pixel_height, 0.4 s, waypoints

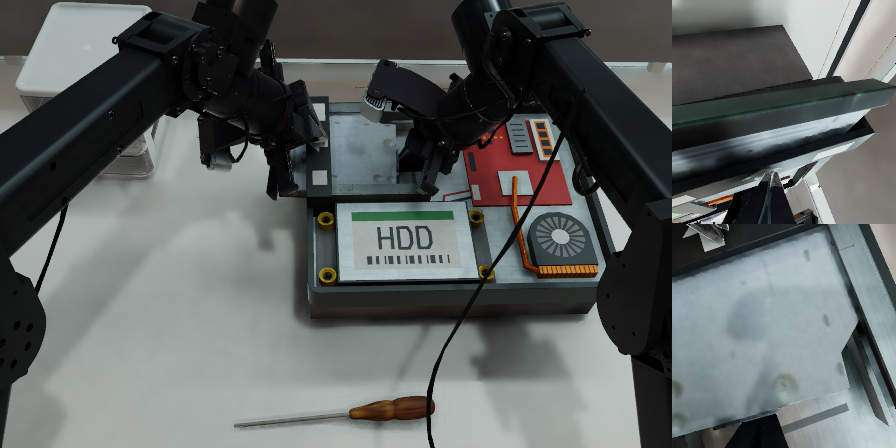R 90 595 501, -49 86 13, 31 3 95, 0. L -13 555 509, 51 79 34, -16 -30 94, 0. Camera 701, 1 82 57, 100 -2 0

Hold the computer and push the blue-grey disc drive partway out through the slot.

R372163114500494510500 L309156118493499507500
